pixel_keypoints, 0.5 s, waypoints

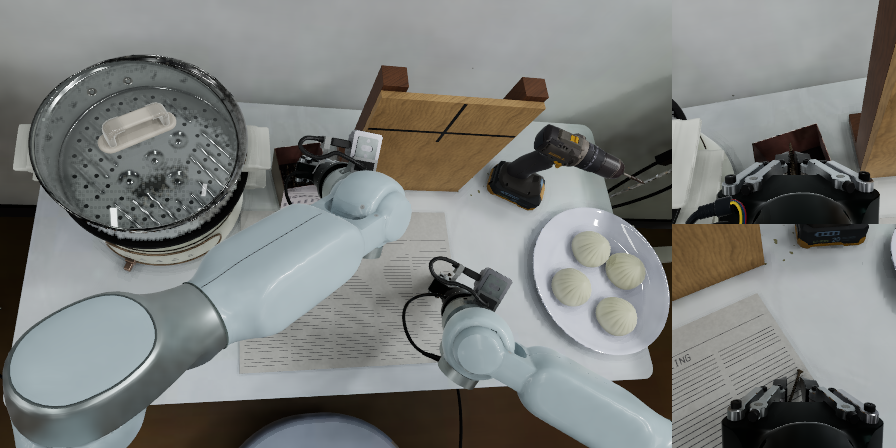R 215 107 924, 7 -19 98, 87 50 3, 18. L -54 -115 842, -33 -33 89, 92 9 38, 9. Camera 864, 18 -33 -92

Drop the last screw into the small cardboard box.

R618613501603578501613586501 L492428500483408505457402495
